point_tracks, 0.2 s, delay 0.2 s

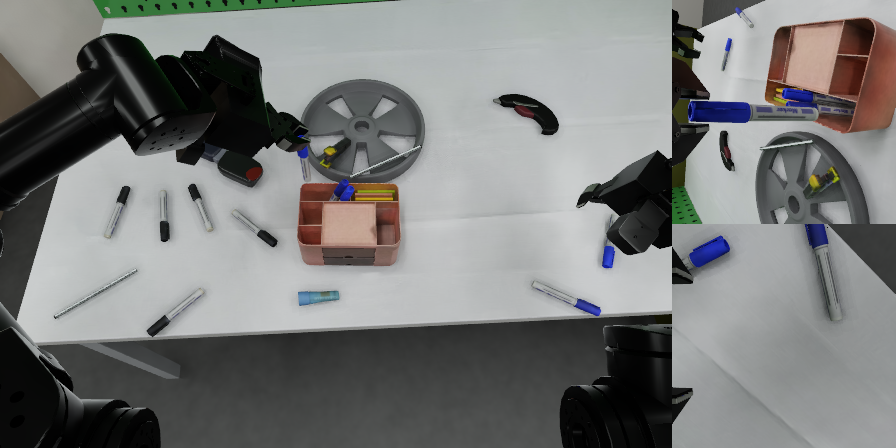R 472 -11 810, -14 27 95, -72 -69 9, 74. L -61 -142 733, 72 17 67, -21 -87 45, 18. Camera 857, -4 -46 -89
0: (652.3, 196.2, 0.696)
1: (618.1, 236.1, 0.806)
2: (578.2, 200.2, 0.814)
10: (235.0, 112.1, 0.653)
11: (296.9, 128.2, 0.742)
12: (301.0, 146.2, 0.725)

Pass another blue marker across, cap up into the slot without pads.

0: (672.1, 193.8, 0.711)
1: (657.3, 222.5, 0.819)
2: (604.0, 204.3, 0.835)
10: (235.0, 112.2, 0.653)
11: (297.8, 132.3, 0.738)
12: (300.0, 141.9, 0.729)
